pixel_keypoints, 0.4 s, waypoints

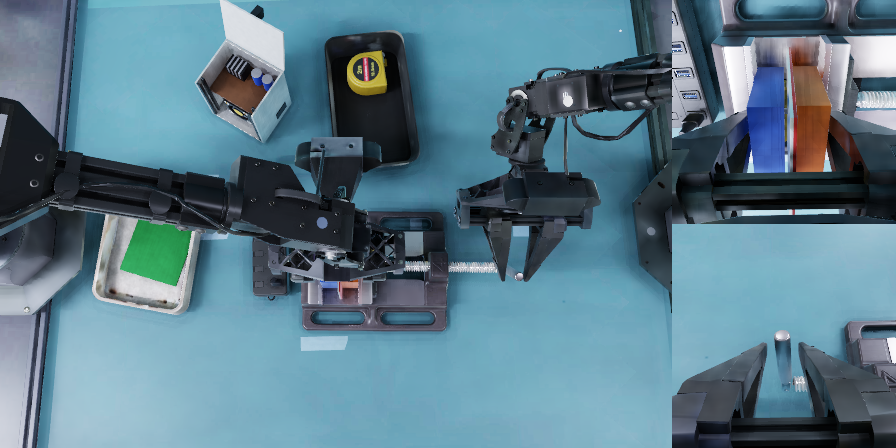R 219 54 719, 1 93 37, -100 0 4, 22. L 5 51 744, 3 22 98, 100 1 -3, 46. Camera 806, -3 -22 -98

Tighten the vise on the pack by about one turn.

R696453447694568500660567500 L501535500512561501495560499
